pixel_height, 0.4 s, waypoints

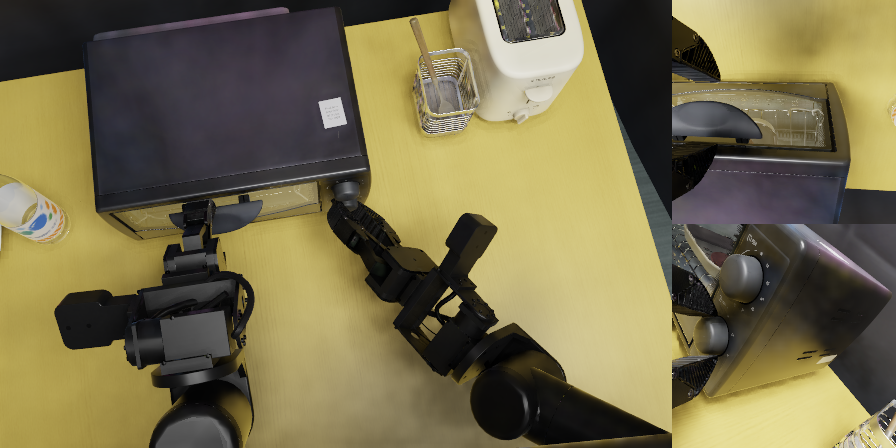R 16 895 242, -53 40 74, 69 71 11, 35. L -154 787 182, -9 82 57, -12 -58 81, 56. Camera 977, 0 97 24, 100 0 0

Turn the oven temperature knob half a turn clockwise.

R348212081494500536490 L209236191501500500499
